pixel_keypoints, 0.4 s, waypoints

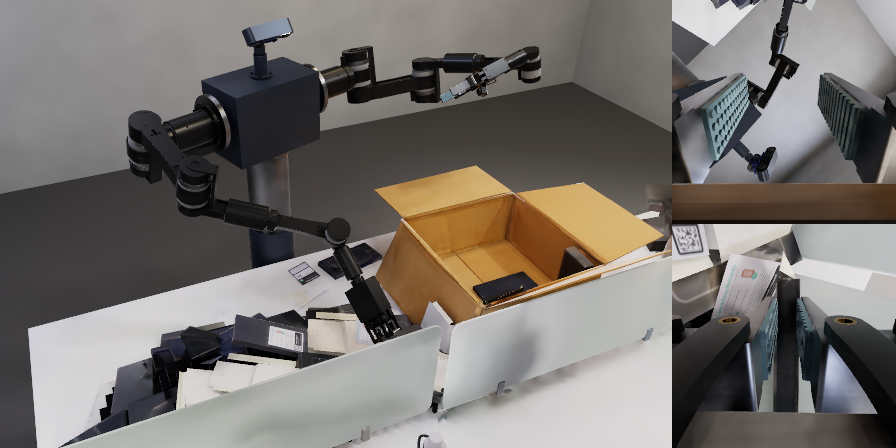R 158 335 1643, 47 87 -16, 54 -43 -72, 13. L 335 -383 1887, -80 46 -38, 34 -17 -93, 48. Camera 1344, 0 -83 -56

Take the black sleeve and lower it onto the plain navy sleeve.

R535618500555682498561678502 L642285500619300498606314502
